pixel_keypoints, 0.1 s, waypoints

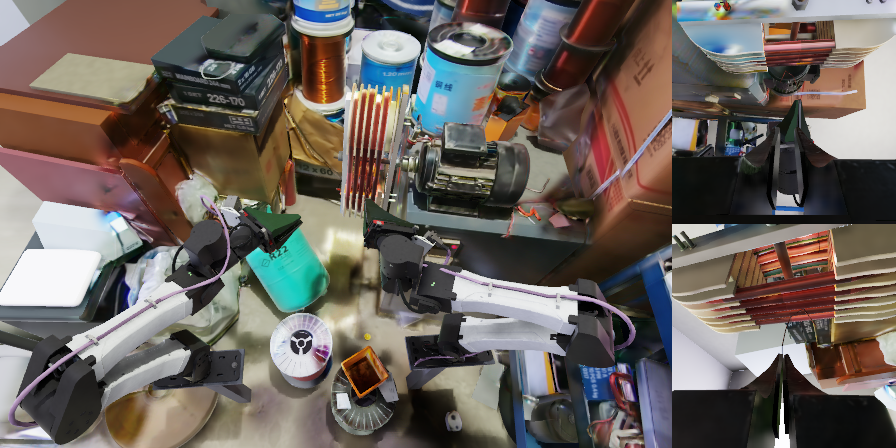R 76 -42 749, -2 -80 60, -28 58 77, 1. L -93 -9 759, 70 -58 42, -4 -61 -79, 14. Camera 1396, 0 -55 -83

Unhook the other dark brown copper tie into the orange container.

R536558505521484499520490493 L415544501457489504459500497
